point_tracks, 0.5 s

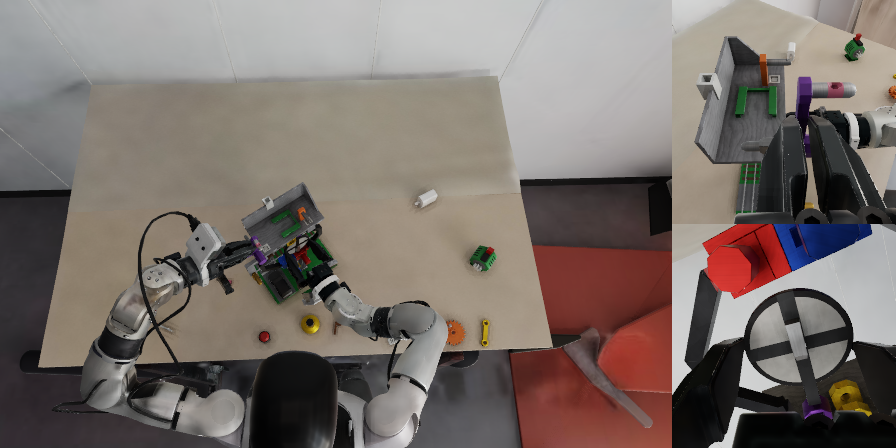R -81 56 1006, -58 -74 34, -75 33 -57, 63. L -156 41 821, 75 -32 58, 58 74 -34, 6. Camera 1092, 1 -38 -92
0: (330.6, 292.0, 0.966)
1: (314.2, 242.7, 1.030)
2: (284.3, 256.1, 0.982)
10: (187.7, 272.1, 0.752)
11: (253.5, 252.0, 0.817)
12: (246.2, 241.3, 0.826)

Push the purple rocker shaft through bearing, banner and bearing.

0: (328.8, 293.5, 0.964)
1: (305.3, 247.1, 1.016)
2: (289.9, 254.1, 0.992)
10: (187.7, 272.1, 0.752)
11: (252.7, 250.9, 0.818)
12: (247.0, 242.5, 0.825)
